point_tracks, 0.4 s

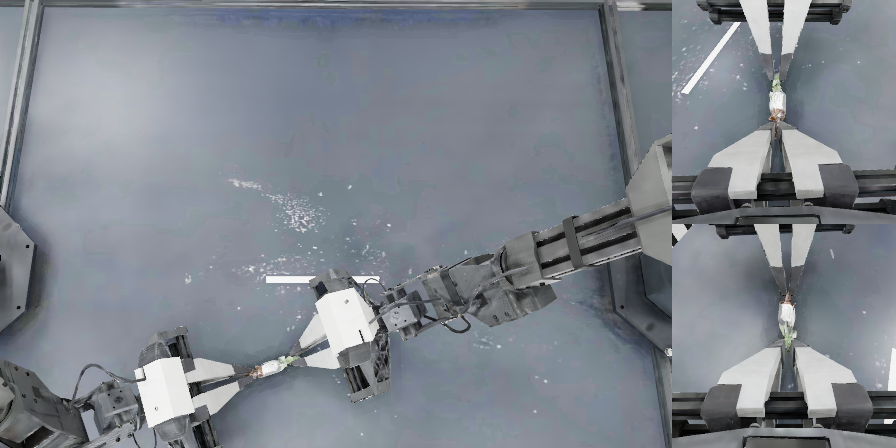R -41 161 757, -80 43 41, -34 -90 28, 6. L -116 186 747, 80 -13 59, 35 90 -28, 4. Camera 795, 1 -29 -96
0: (384.4, 319.0, 0.708)
1: (306.0, 365.2, 0.753)
2: (299.1, 345.3, 0.760)
10: (143.3, 408.1, 0.676)
11: (243.5, 387.2, 0.744)
12: (237.5, 368.4, 0.751)

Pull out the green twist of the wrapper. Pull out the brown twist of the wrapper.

0: (386.1, 318.5, 0.706)
1: (306.6, 362.8, 0.752)
2: (301.2, 347.1, 0.758)
10: (140.2, 410.4, 0.674)
11: (240.5, 388.7, 0.742)
12: (235.6, 372.7, 0.748)
